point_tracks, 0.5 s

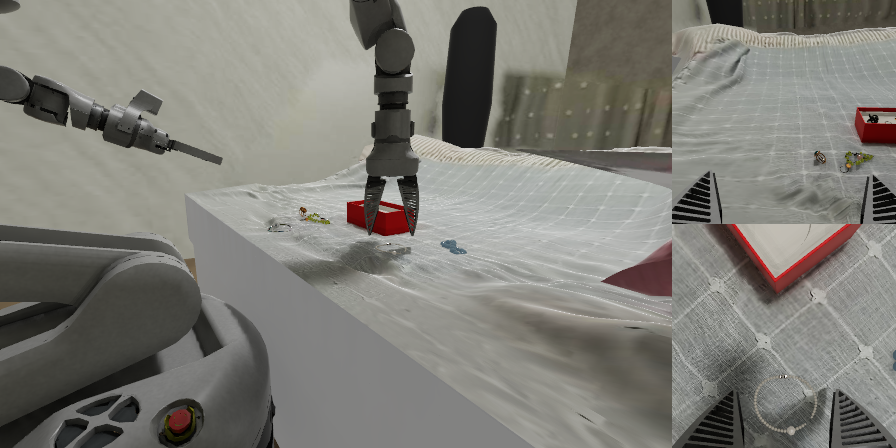R 116 10 692, 3 97 26, 99 1 -13, 78. L -336 -176 876, 76 24 61, 56 23 -79, 119. Camera 221, 0 -97 -24
0: (391.7, 171.7, 0.661)
1: (367.5, 228.4, 0.698)
2: (414.4, 228.7, 0.685)
10: (163.1, 140.9, 0.803)
11: (218.4, 160.5, 0.821)
12: (204.9, 156.7, 0.931)

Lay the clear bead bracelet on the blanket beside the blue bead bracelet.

0: (392.4, 177.6, 0.654)
1: (366.3, 233.8, 0.692)
2: (414.1, 236.0, 0.676)
